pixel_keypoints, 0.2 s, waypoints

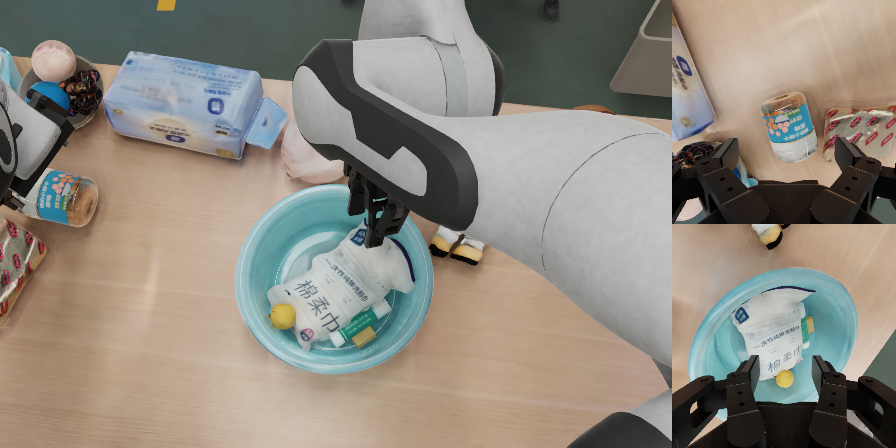R 36 -5 898, -12 69 72, 34 71 -62, 47. L -366 -65 922, 0 27 96, -49 84 -24, 85. Camera 1020, 0 -27 -96

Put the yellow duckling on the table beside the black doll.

R527419486498490491522558493 L162364500
